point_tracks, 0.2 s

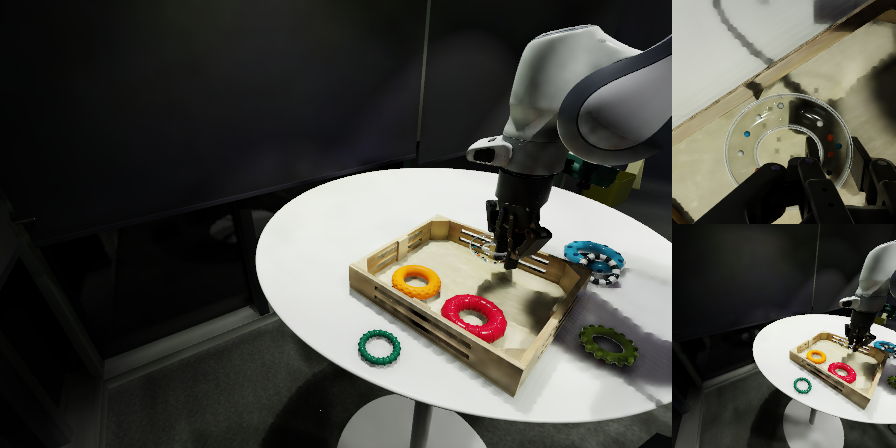R 299 60 574, 5 88 47, 15 46 -88, 27. Camera 396, -4 -88 -48
0: (521.0, 195.2, 0.518)
1: (498.3, 251.0, 0.595)
2: (514.4, 265.7, 0.554)

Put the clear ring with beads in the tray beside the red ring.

0: (520.3, 211.4, 0.529)
1: (501.6, 268.0, 0.595)
2: (508.6, 274.7, 0.577)
